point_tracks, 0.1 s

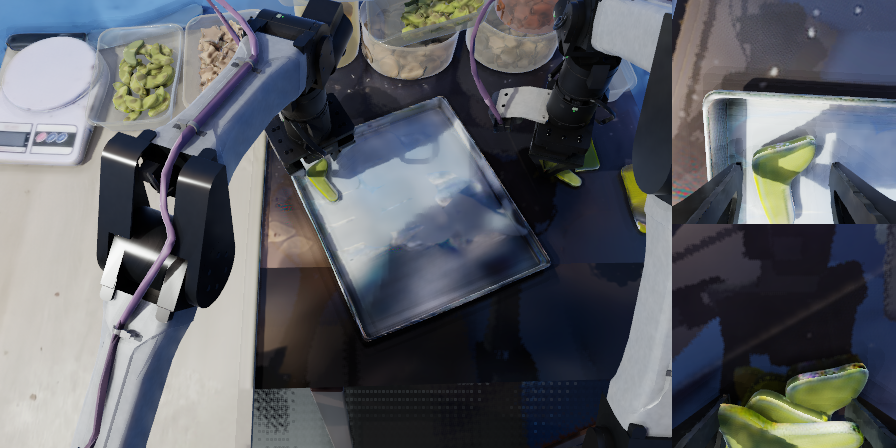R 303 -101 818, 6 47 88, 31 -85 43, 59. L -27 -88 809, 8 39 92, 88 -45 11, 45. Camera 688, -5 -46 -88
0: (576.0, 96.0, 0.712)
1: (545.9, 175.0, 0.801)
2: (554.3, 130.7, 0.835)
10: (305.2, 112.6, 0.699)
11: (336.9, 150.9, 0.813)
12: (295.9, 171.4, 0.806)

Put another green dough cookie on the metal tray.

0: (580.9, 73.0, 0.674)
1: (544.5, 154.7, 0.766)
2: (559.5, 117.3, 0.794)
10: (295.0, 95.0, 0.667)
11: (330.3, 139.7, 0.780)
12: (284.6, 156.9, 0.774)
